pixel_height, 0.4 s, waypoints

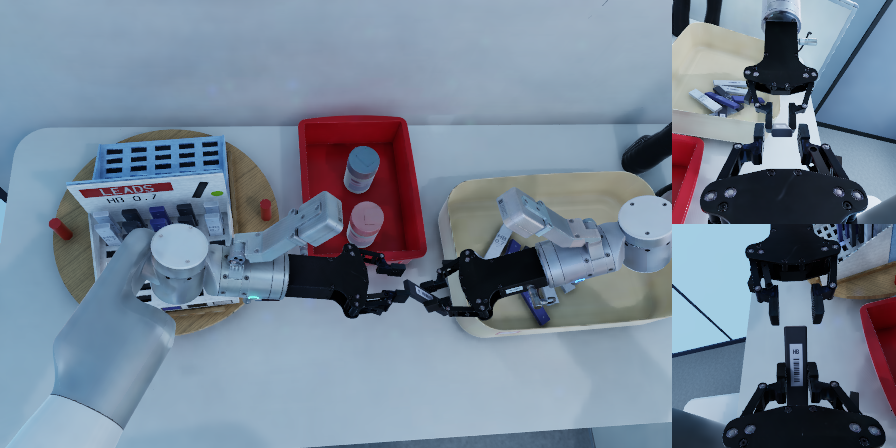R 193 690 172, -88 43 -18, -5 30 95, 19. L 135 659 179, 98 18 0, 6 -30 -95, 30. Camera 868, 9 93 36, 100 -10 0

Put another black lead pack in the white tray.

R434295178500500500486 L402288198500503505499
